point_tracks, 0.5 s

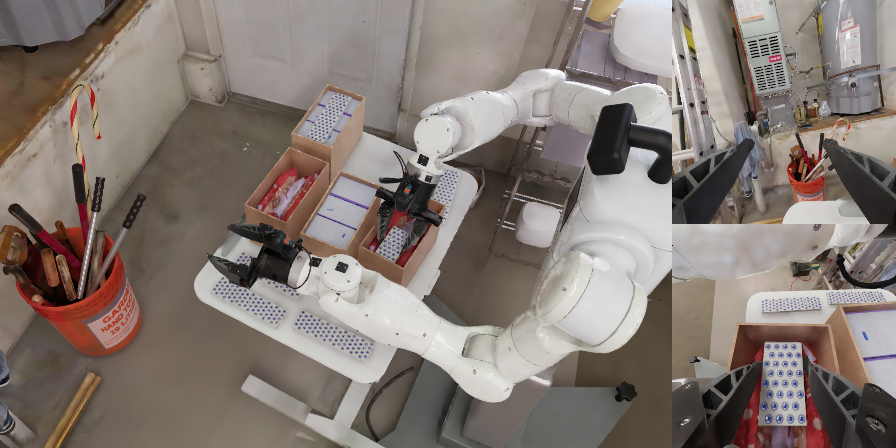R 118 47 1284, -33 87 37, -85 -44 29, 45. L -226 40 1205, -92 -31 23, 38 -64 66, 84. Camera 1211, 0 -57 -82
0: (412.3, 196.3, 1.240)
1: (404.9, 253.2, 1.275)
2: (378.0, 239.4, 1.294)
10: (277.2, 263.5, 1.178)
11: (236.1, 227.1, 1.240)
12: (209.6, 261.8, 1.171)

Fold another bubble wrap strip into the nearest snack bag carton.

0: (412.2, 197.1, 1.241)
1: (407.4, 255.3, 1.274)
2: (375.5, 238.7, 1.297)
